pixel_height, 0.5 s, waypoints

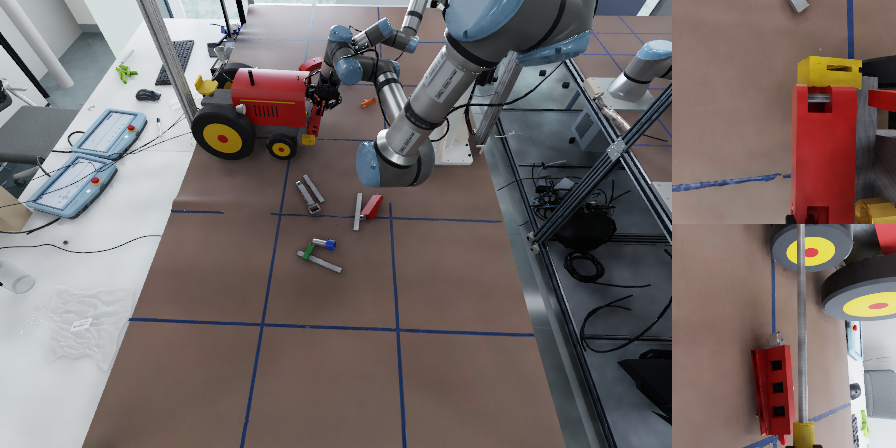R -47 901 1495, -86 49 -15, -49 -87 3, 15. L -62 864 1116, -24 97 2, -97 -24 9, 8. Camera 1009, 0 83 56, 100 0 0

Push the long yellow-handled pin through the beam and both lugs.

R327066108500500500485 L321112145500500500492
